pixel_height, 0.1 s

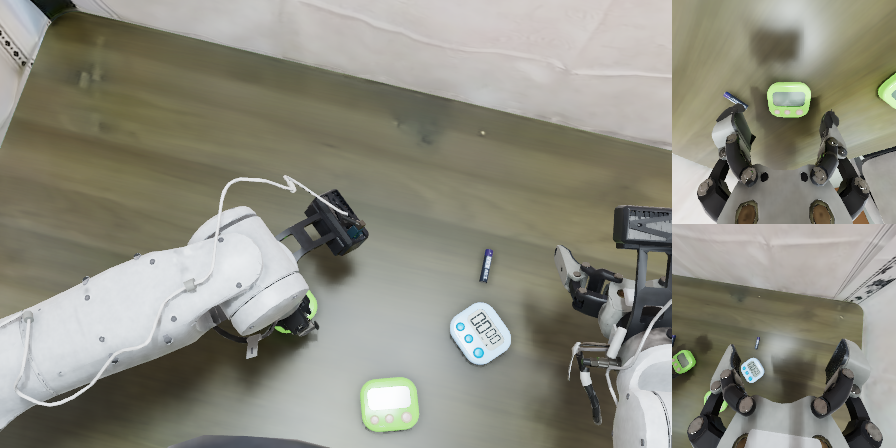R 292 837 215, 4 59 81, 100 1 -6, 120. L -64 989 203, 8 99 12, 59 5 -81, 96. Camera 1044, 0 96 28, 100 0 0

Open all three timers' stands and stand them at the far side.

L290298026487499508498
